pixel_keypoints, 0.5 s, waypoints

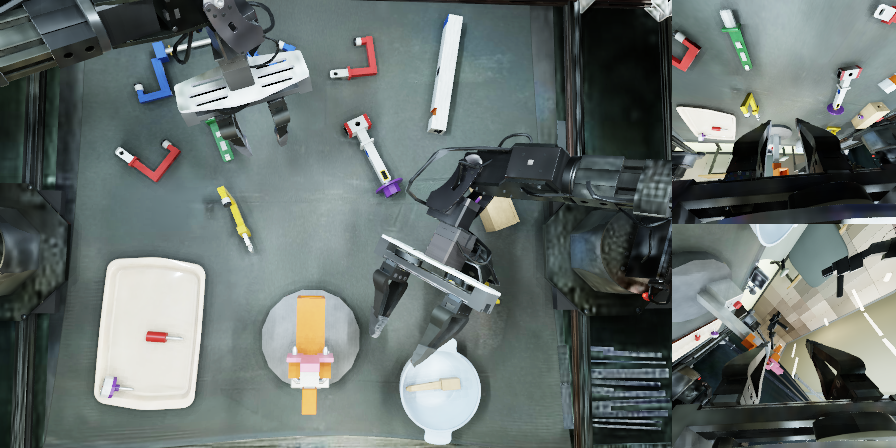R 71 139 512, -42 91 8, 66 37 -65, 53. L -96 -106 580, 9 43 90, 95 -30 5, 36. Camera 699, 5 -7 -100

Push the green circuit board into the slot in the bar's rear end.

R612531493542641498597694516 L366253551416330550375351549
